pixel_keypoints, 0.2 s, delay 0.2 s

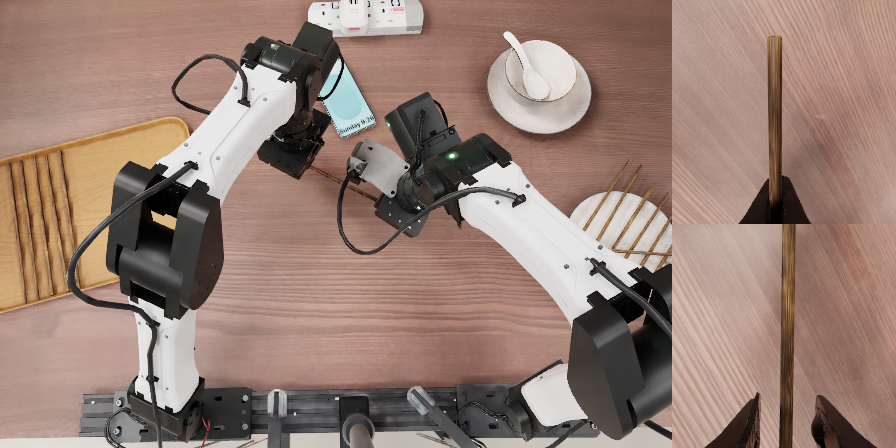R 78 -27 836, -28 14 95, 49 -83 27, 22. L -57 -94 875, 1 33 94, 49 -82 28, 4. Camera 889, -1 -30 -95

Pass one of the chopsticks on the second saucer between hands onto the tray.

R605453471560492476578455477 L444340500455390500448405501
